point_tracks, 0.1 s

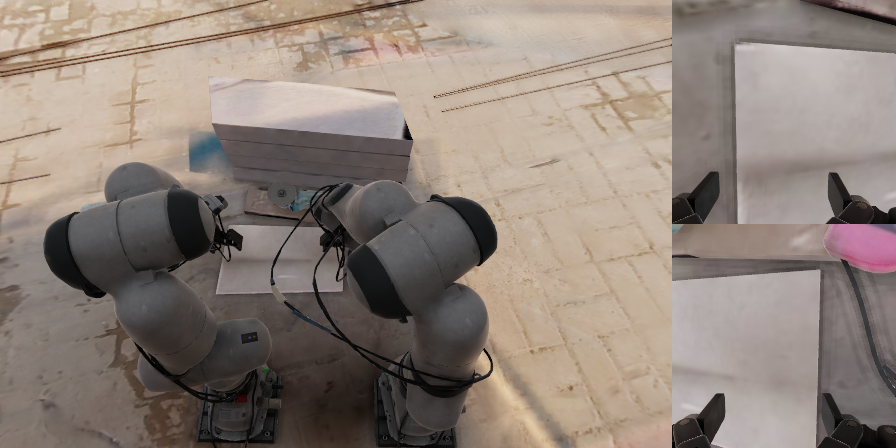R 2 86 1215, -38 43 82, 92 21 31, 81. L -341 82 1225, 26 47 85, 97 -10 -24, 89. Camera 1172, 0 -48 -88
0: (352.4, 236.0, 1.117)
1: (321.3, 248.5, 1.199)
2: (351.4, 254.7, 1.231)
10: (207.4, 232.9, 1.124)
11: (243.7, 248.4, 1.212)
12: (212.4, 251.4, 1.238)

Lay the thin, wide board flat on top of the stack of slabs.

0: (349.9, 239.4, 1.138)
1: (318.5, 251.3, 1.219)
2: (350.4, 257.8, 1.253)
10: (210.5, 236.5, 1.144)
11: (245.8, 251.5, 1.233)
12: (215.1, 254.4, 1.259)
